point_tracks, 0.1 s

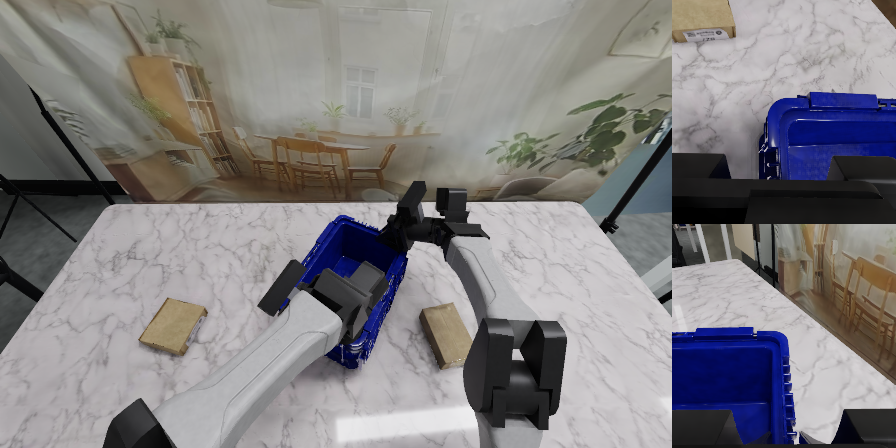R 115 33 768, -79 -10 60, 51 -65 56, 22. L -44 202 611, -47 16 87, 52 -74 42, 21. Camera 715, 0 -68 -74
0: (428.0, 243.8, 0.696)
1: (378.0, 242.8, 0.756)
2: (385.1, 231.6, 0.779)
10: (343.6, 333.2, 0.506)
11: (319.8, 315.6, 0.619)
12: (308.6, 333.5, 0.602)

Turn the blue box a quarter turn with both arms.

0: (426.8, 241.5, 0.695)
1: (378.4, 238.3, 0.761)
2: (384.0, 229.9, 0.777)
10: (348.3, 333.8, 0.503)
11: (324.1, 318.0, 0.616)
12: (315.7, 331.4, 0.603)
